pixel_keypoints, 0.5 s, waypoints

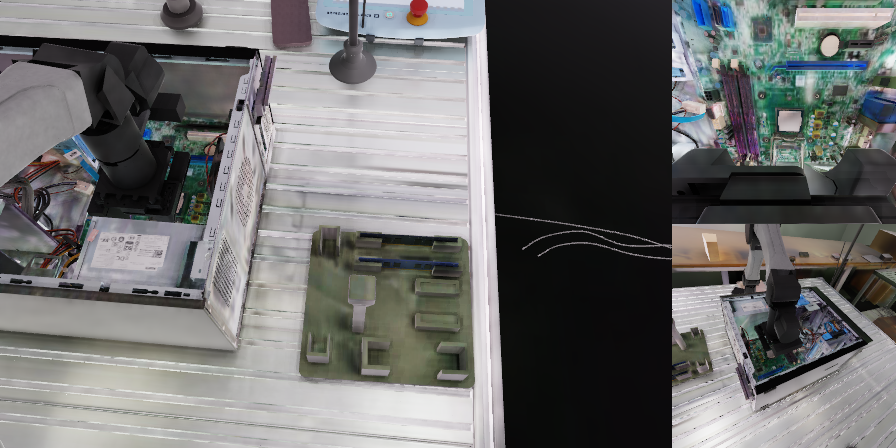R -252 15 695, 0 47 88, 100 8 -5, 55. Camera 676, -2 -45 -89

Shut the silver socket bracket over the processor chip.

R277424485288488492339495493
